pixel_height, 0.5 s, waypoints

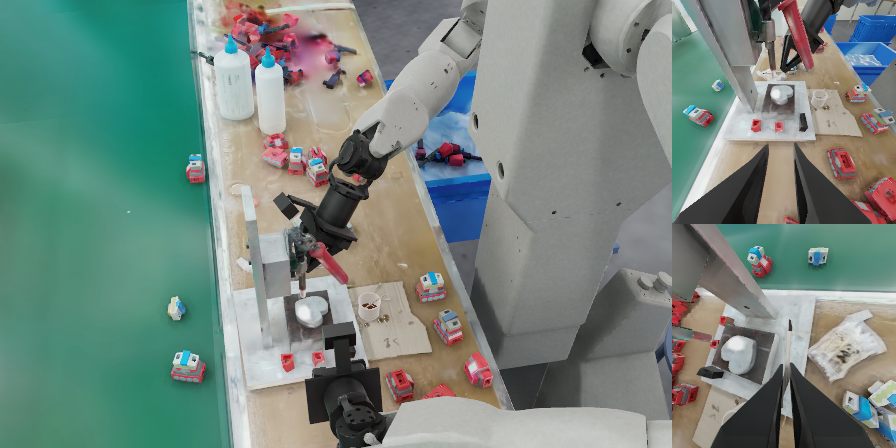R -48 953 859, -46 78 -42, -38 25 89, 8. L -2 922 627, -17 49 86, 98 0 19, 29. Camera 1027, 0 71 71, 100 0 0

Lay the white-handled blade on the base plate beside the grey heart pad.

R301275060498505499493 L333368105
